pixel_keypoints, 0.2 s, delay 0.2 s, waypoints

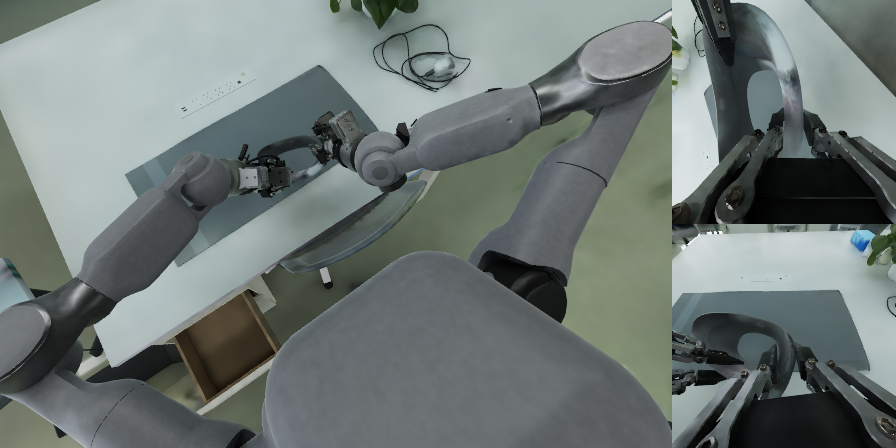R -54 -206 856, -46 -30 84, 74 -65 18, 27. L -120 -124 888, 45 -14 88, 6 99 13, 25. Camera 915, 0 -31 -95

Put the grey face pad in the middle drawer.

R505387480471392480492368485 L426432501456437499455425503
